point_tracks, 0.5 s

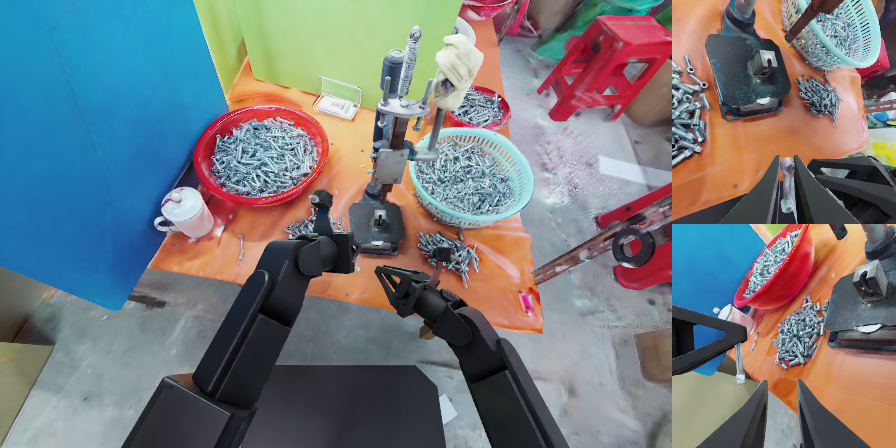R 94 93 585, -68 -44 58, 63 4 77, 22. L 35 45 574, 61 -4 79, 79 -3 -61, 10. Base. Camera 674, 0 -50 -87
0: (437.8, 308.8, 0.515)
1: (378.3, 272.3, 0.568)
2: (389.1, 270.7, 0.601)
10: (312.6, 255.3, 0.479)
11: (361.1, 247.7, 0.565)
12: (348.0, 247.5, 0.583)
base: (0.000, 0.000, 0.000)

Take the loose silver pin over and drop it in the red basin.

0: (452.0, 307.5, 0.496)
1: (387.3, 277.6, 0.560)
2: (398.7, 277.5, 0.592)
10: (298.0, 225.5, 0.485)
11: (340.0, 225.4, 0.583)
12: (331.2, 225.7, 0.593)
